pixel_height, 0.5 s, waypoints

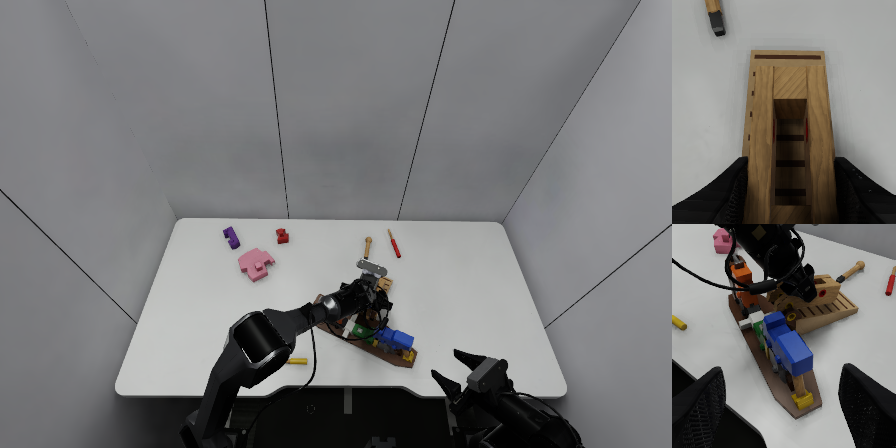R 257 753 235, -55 45 71, 79 0 61, 62. L 119 886 468, 27 84 47, 90 -4 -44, 44. Camera 970, 2 77 63, 100 -2 0

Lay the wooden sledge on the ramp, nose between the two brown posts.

R448365218500500500501 L370297076502500504456
